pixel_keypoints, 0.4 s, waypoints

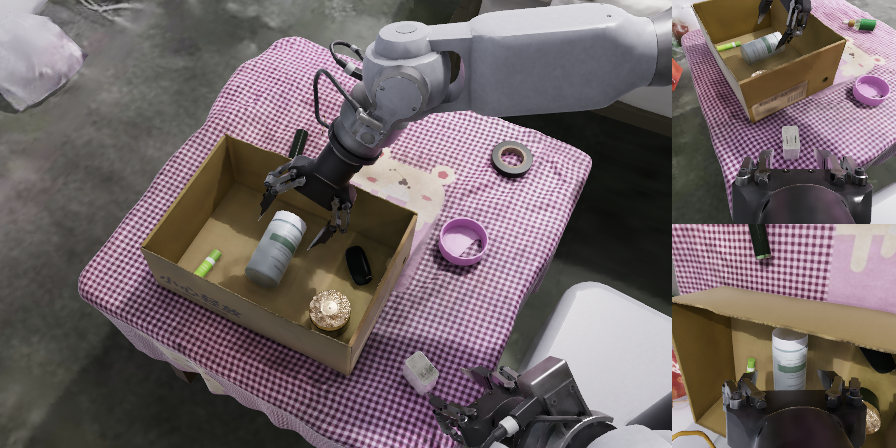R -67 9 928, -49 59 64, 84 52 17, 76. L 132 189 807, -35 -7 93, 84 -47 28, 52. Camera 869, 0 -51 -86

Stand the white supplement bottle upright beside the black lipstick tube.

R480453534409504532471558532 L671790500634717499589762501
